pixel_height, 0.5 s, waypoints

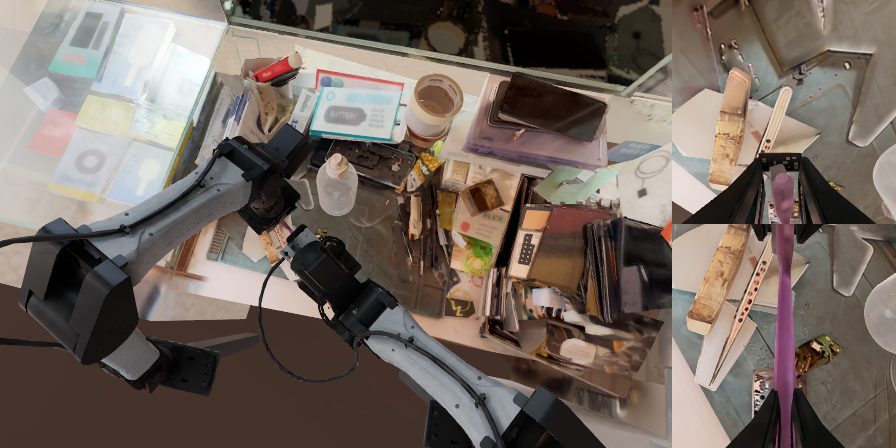R -36 711 110, -31 82 48, 71 -13 69, 10. L -120 708 194, -1 100 -1, 72 1 69, 24. Camera 776, 0 97 25, 100 0 0

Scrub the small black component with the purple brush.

R314256067499500499490 L275216068501500501494
